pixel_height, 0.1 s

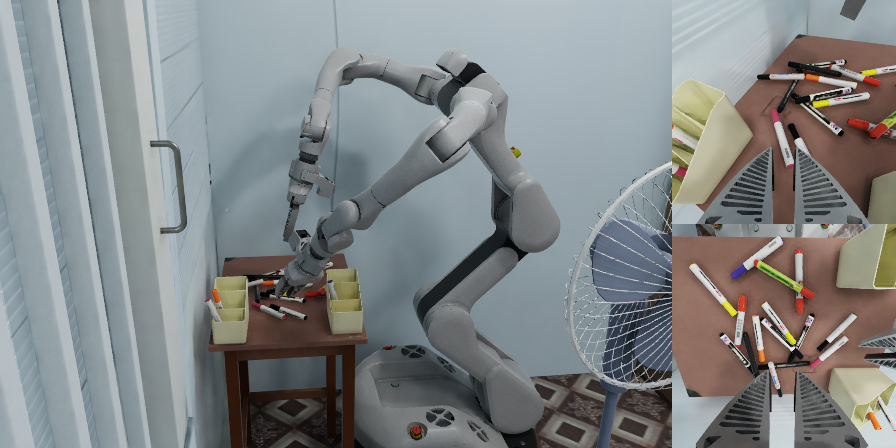R -149 676 1753, -28 96 -6, 9 -4 -100, 32. L -147 782 1563, -43 76 49, 83 12 55, 27. Camera 870, 0 34 94, 100 0 0

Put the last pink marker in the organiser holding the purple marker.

R283232196501503497501 L284295084502492497500
